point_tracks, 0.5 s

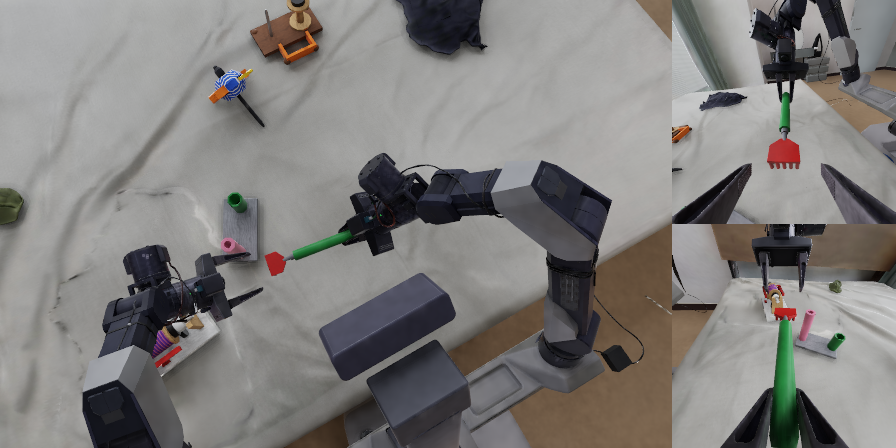R 20 24 877, -62 35 70, -36 -92 14, 20. L -163 97 842, 78 -24 58, 37 92 -12, 66. Camera 1070, 0 -21 -98
0: (388.9, 214.0, 0.792)
1: (349.9, 245.4, 0.874)
2: (342.6, 226.7, 0.879)
10: (189.3, 295.8, 0.772)
11: (258.4, 296.1, 0.836)
12: (242.5, 253.8, 0.847)

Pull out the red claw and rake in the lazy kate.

0: (389.0, 213.9, 0.792)
1: (348.0, 240.6, 0.875)
2: (344.4, 231.2, 0.877)
10: (192.8, 293.5, 0.781)
11: (261.1, 294.8, 0.844)
12: (246.1, 252.8, 0.855)
